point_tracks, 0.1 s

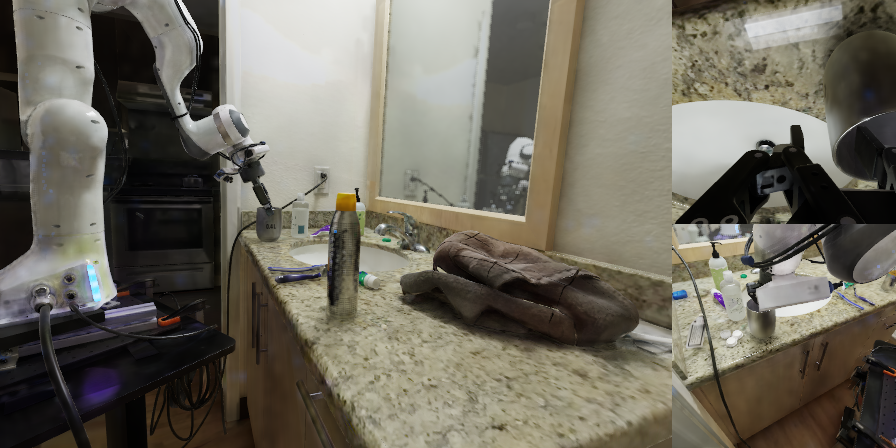R -211 -38 1064, 39 91 14, -13 -9 99, 44. Camera 219, 4 -99 -14
0: (254.3, 177.5, 1.047)
1: (269.6, 212.7, 1.032)
2: (270.9, 211.6, 1.095)

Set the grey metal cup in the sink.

0: (254.3, 178.0, 1.047)
1: (269.6, 213.2, 1.032)
2: (270.9, 212.0, 1.096)
